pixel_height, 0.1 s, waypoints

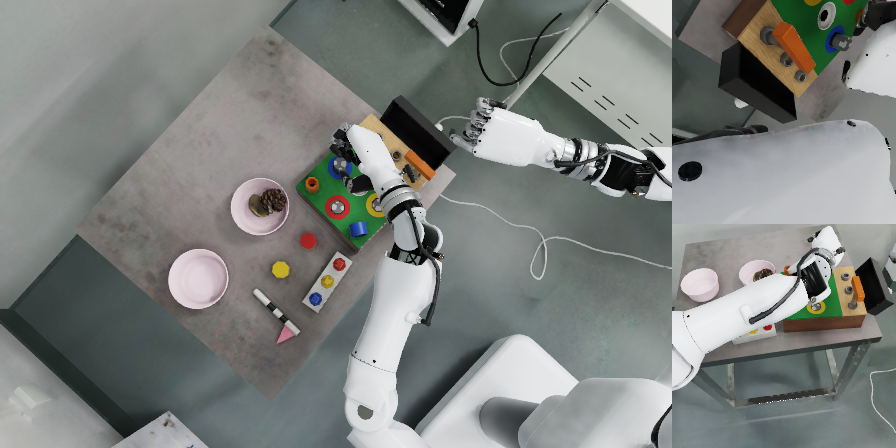R 214 800 292, -57 77 28, -82 -56 -12, 28, tips -39 125 189, -45 172 208, -50 121 152, -70 125 143, -91 131 136. L 16 886 268, -50 85 18, 9 -15 98, 40, tips 21 91 202, 22 166 214, 33 118 159, 55 122 155, 77 127 151. Camera 1001, 0 99 16, 100 0 0

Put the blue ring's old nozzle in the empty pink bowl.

R459133201500500500505t500501500i500499500 L340164091499499499507t500500500i500500500
